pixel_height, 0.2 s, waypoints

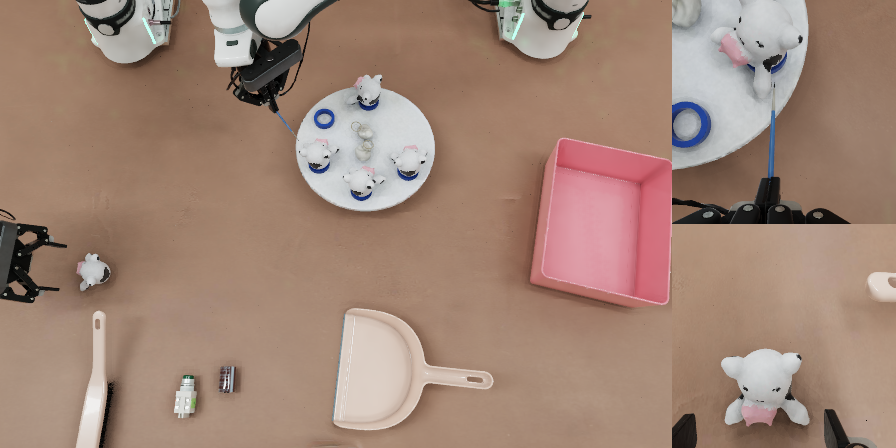R -580 950 248, 51 85 7, -6 13 -99, 84. L -155 885 581, 16 97 -21, -77 -1 -64, 3. Camera 1047, -2 94 34, 100 2 0

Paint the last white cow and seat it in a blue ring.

R061267099500500500501 L274106160501500500497
